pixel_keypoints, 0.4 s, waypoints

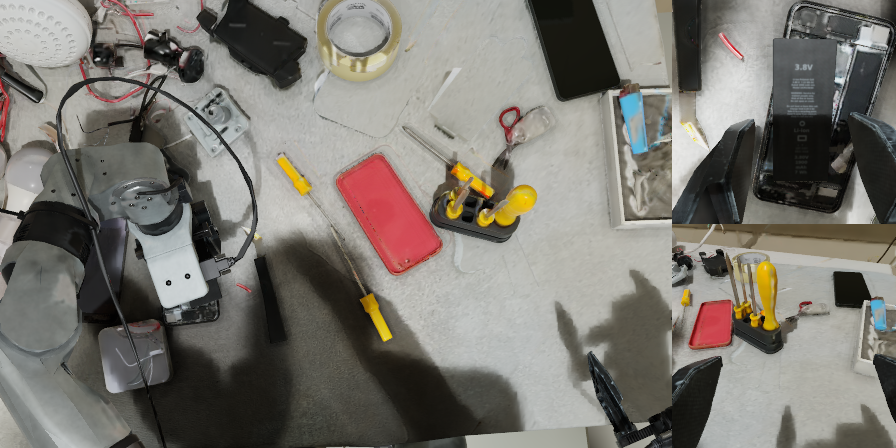R 285 114 666, -36 -83 42, 93 -36 8, 82. L -164 40 803, 12 48 87, -94 33 -5, 49. Camera 832, 0 -18 -98

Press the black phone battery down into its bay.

R865859500 L324480516332571513384543514
